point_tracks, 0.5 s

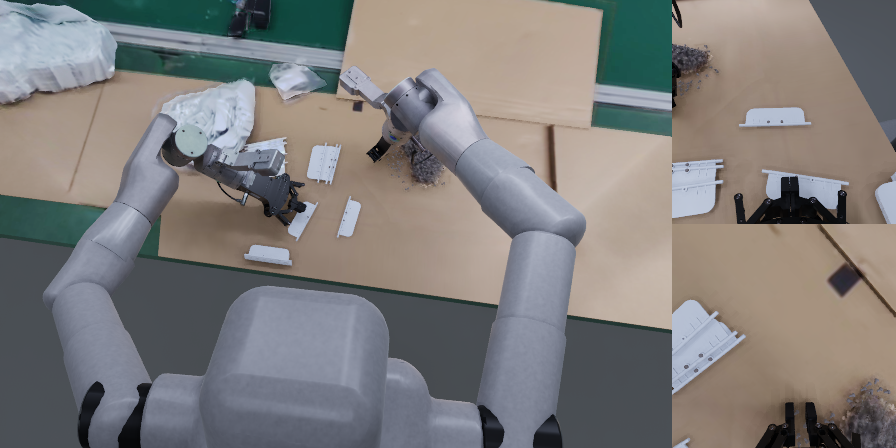R 94 -147 1283, -14 18 97, 76 -61 22, 11. L -72 -33 1232, 79 42 44, -29 90 -33, 0. Camera 1175, 0 -34 -94
0: (394.9, 133.9, 1.166)
1: (376.1, 157.2, 1.280)
2: (387.2, 148.5, 1.287)
10: (248.1, 180.1, 1.179)
11: (298.3, 211.8, 1.228)
12: (301.4, 202.8, 1.235)

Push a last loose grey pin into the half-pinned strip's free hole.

0: (393.3, 133.3, 1.165)
1: (374.1, 156.4, 1.278)
2: (385.3, 147.5, 1.285)
10: (250.3, 174.0, 1.179)
11: (299.2, 207.5, 1.229)
12: (302.7, 198.7, 1.236)
